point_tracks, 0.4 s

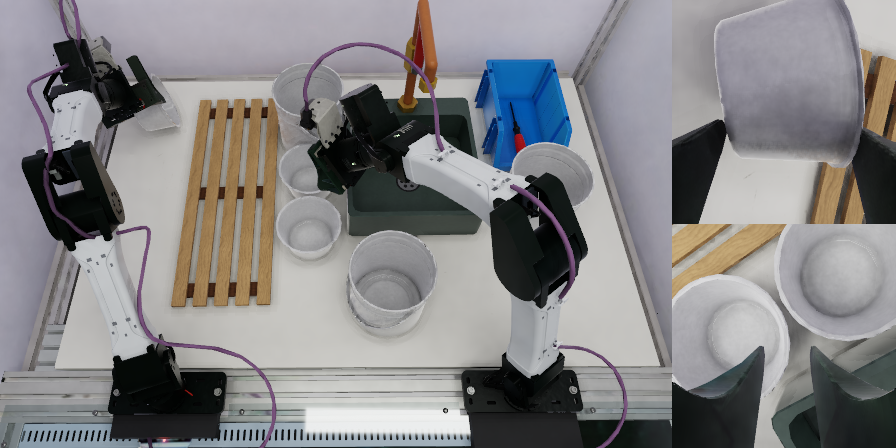R -21 -87 964, -67 6 74, 50 -70 51, 30. L -416 -261 1114, 11 -32 94, 90 -36 -23, 77. Camera 943, -1 -48 -88
0: (370.6, 168.9, 0.875)
1: (318.3, 186.7, 0.952)
2: (331.7, 169.4, 0.977)
10: (116.7, 110.9, 1.001)
11: (163.5, 95.2, 1.102)
12: (127.2, 113.6, 1.125)

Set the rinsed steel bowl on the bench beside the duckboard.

0: (372.4, 173.0, 0.880)
1: (321.1, 193.5, 0.957)
2: (335.1, 177.3, 0.985)
10: (115.6, 111.8, 1.017)
11: (152.1, 97.5, 1.122)
12: (131.4, 108.2, 1.134)
